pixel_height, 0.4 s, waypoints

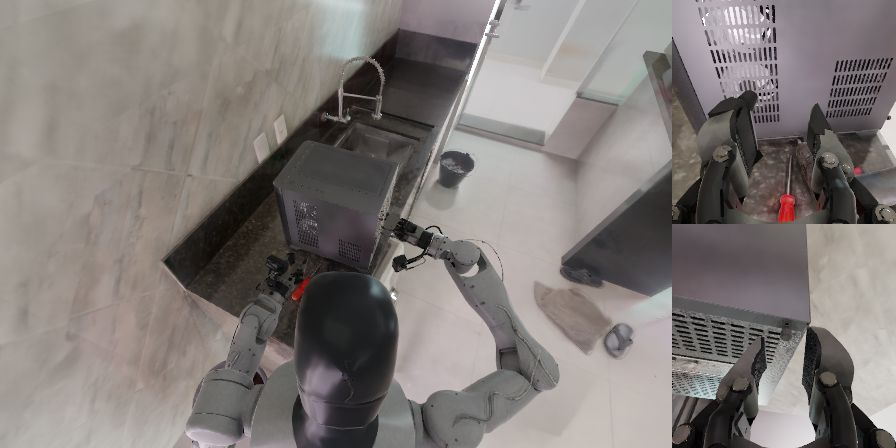R 173 740 590, -86 0 52, -13 -97 -21, 29. L -114 891 547, 46 -6 89, 89 -1 -46, 36. Camera 1101, 1 79 62, 100 -1 0

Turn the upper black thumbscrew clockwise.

R383221360500500500499 L300259210500500500501
